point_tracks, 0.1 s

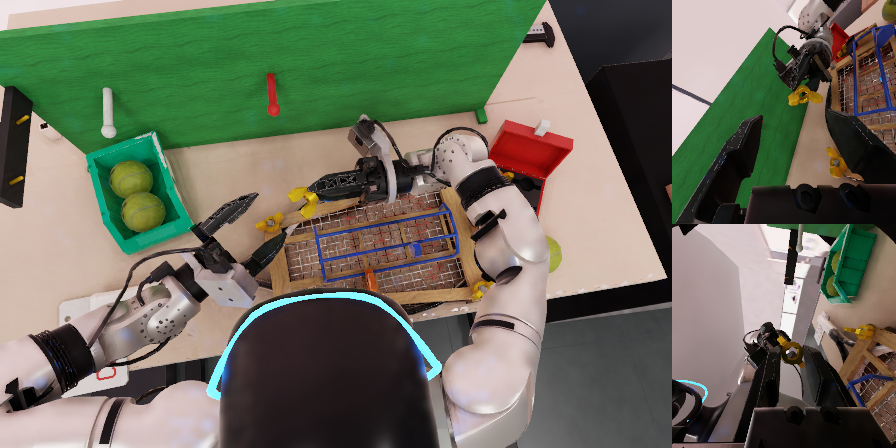R -28 -45 565, -98 17 -13, -10 18 98, 24. L -89 -5 530, 72 -65 26, 42 70 59, 64. Camera 692, 0 -31 -95
0: (399.8, 176.9, 0.580)
1: (316.5, 186.4, 0.543)
2: (314.9, 194.7, 0.586)
10: (190.6, 284.7, 0.498)
11: (282.4, 242.4, 0.554)
12: (248.7, 196.4, 0.505)

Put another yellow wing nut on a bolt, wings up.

0: (392.5, 176.7, 0.572)
1: (308.1, 186.8, 0.539)
2: (306.6, 190.8, 0.558)
10: (190.5, 284.5, 0.498)
11: (282.4, 242.3, 0.554)
12: (248.6, 196.2, 0.505)
